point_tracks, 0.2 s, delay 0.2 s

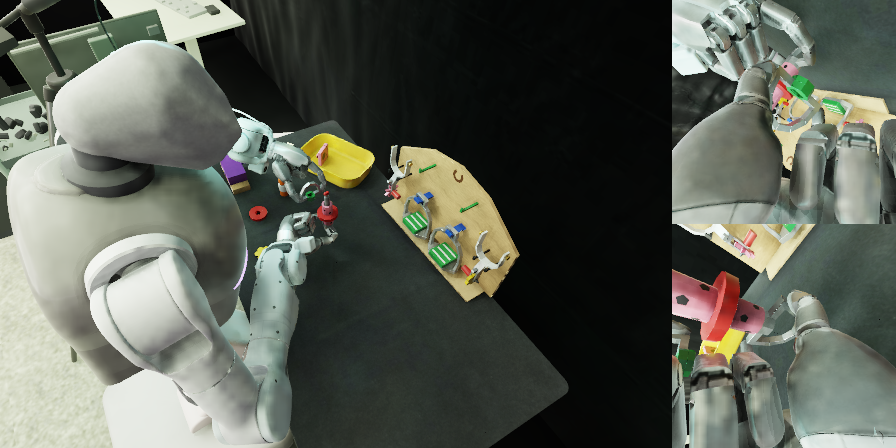R -24 1 1066, 85 -36 38, 51 72 -47, 65, tips -58 -60 202, -56 -139 201, -27 -79 96, -7 -82 91, 12 -87 82. L -79 -85 1071, 30 90 31, 82 -41 39, 64, tips -58 59 197, -59 137 198, -26 79 97, -7 82 92, 11 86 82. Camera 926, 0 -63 -78
0: (288.5, 240.5, 1.021)
1: (319.8, 213.5, 1.086)
2: (335.1, 235.4, 1.046)
3: (-0.058, -0.060, 0.202)
4: (-0.056, -0.139, 0.201)
5: (-0.027, -0.079, 0.096)
6: (-0.007, -0.082, 0.091)
7: (0.012, -0.087, 0.082)
10: (293.1, 152.2, 1.034)
11: (320.3, 187.8, 1.088)
12: (294.6, 199.3, 1.055)
13: (-0.058, 0.059, 0.197)
14: (-0.059, 0.137, 0.198)
15: (-0.026, 0.079, 0.097)
16: (-0.007, 0.082, 0.092)
17: (0.011, 0.086, 0.082)

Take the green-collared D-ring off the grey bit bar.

0: (288.5, 240.5, 1.020)
1: (323.6, 218.9, 1.076)
2: (331.1, 229.6, 1.056)
3: (-0.058, -0.059, 0.202)
4: (-0.056, -0.138, 0.201)
10: (269.3, 178.8, 1.125)
11: (287.8, 213.7, 1.173)
12: (275.5, 218.7, 1.158)
